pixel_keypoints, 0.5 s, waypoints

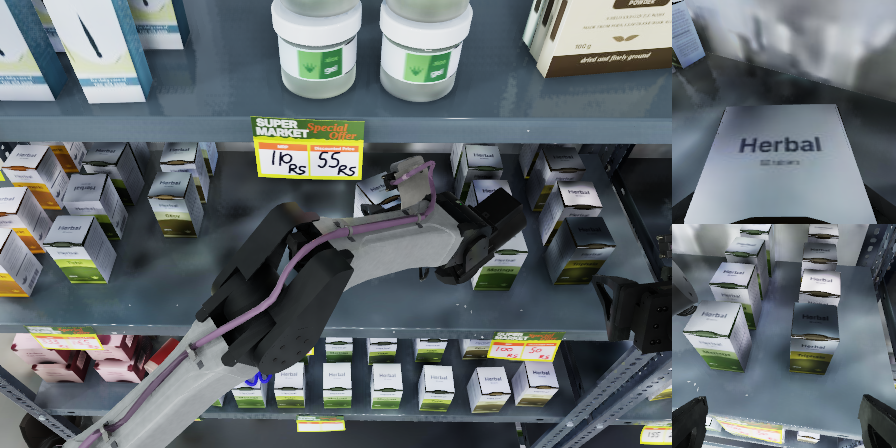R 345 65 584, -11 -37 92, 99 -10 8, 78. L 72 -31 785, -47 -43 77, 87 -36 34, 54. Camera 672, 0 -63 -77

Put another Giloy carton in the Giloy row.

R871673500755590500839576500 L590515473561450474525471480
